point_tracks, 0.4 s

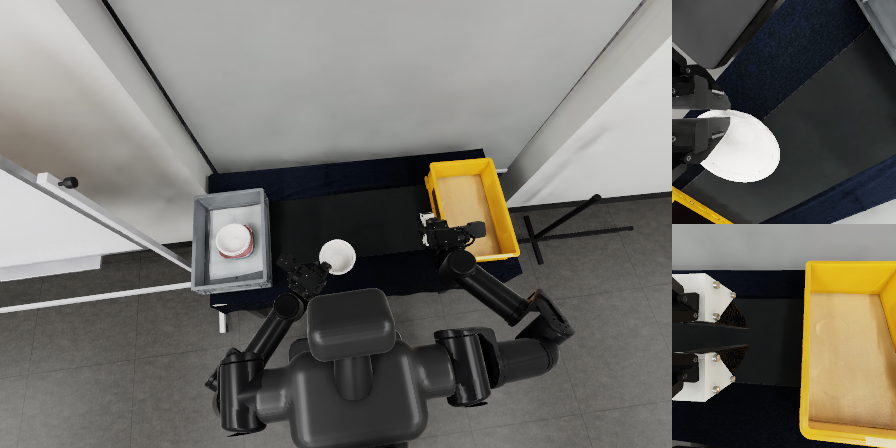R 317 5 1365, -5 -13 99, 14 98 13, 26. L -31 171 1351, 27 -2 96, 51 -85 -16, 9. Camera 1477, -2 -35 -94
0: (430.3, 229.7, 1.246)
1: (419.9, 219.2, 1.362)
2: (421.2, 231.2, 1.368)
10: (317.1, 275.4, 1.236)
11: (329.5, 267.0, 1.349)
12: (325.6, 273.4, 1.353)

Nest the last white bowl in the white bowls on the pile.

0: (430.4, 229.8, 1.246)
1: (419.9, 219.2, 1.362)
2: (421.2, 231.3, 1.368)
10: (300.9, 271.8, 1.228)
11: (312.8, 262.8, 1.343)
12: (310.1, 268.8, 1.347)
